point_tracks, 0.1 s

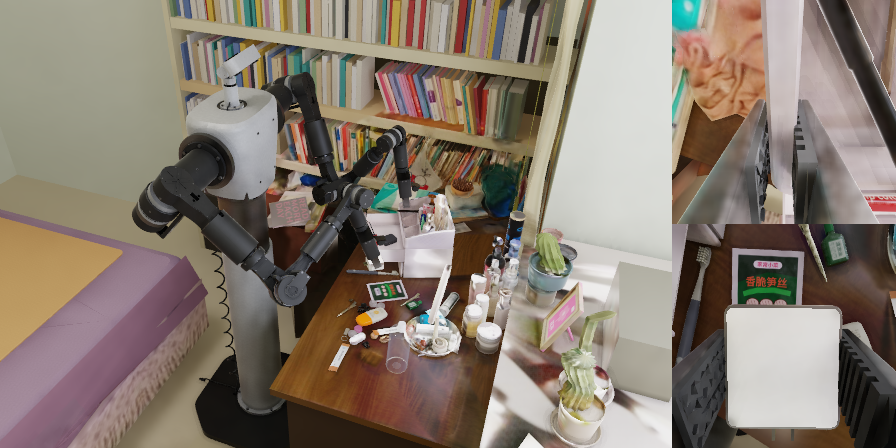R 124 114 1883, 34 74 59, 21 55 -81, 45. L 256 -76 2159, 16 82 55, 0 56 -83, 9. Camera 1320, 0 -83 -56
0: (363.3, 232.3, 1.813)
1: (372.3, 253.7, 1.909)
2: (377.7, 265.8, 1.857)
10: (402.8, 174.8, 2.093)
11: (406.4, 205.4, 2.147)
12: (405.6, 201.2, 2.171)

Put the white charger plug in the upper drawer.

0: (368.0, 219.4, 1.867)
1: (378.2, 244.6, 1.946)
2: (380.0, 248.1, 1.930)
10: (402.8, 174.8, 2.093)
11: (406.3, 204.7, 2.151)
12: (405.7, 201.8, 2.167)
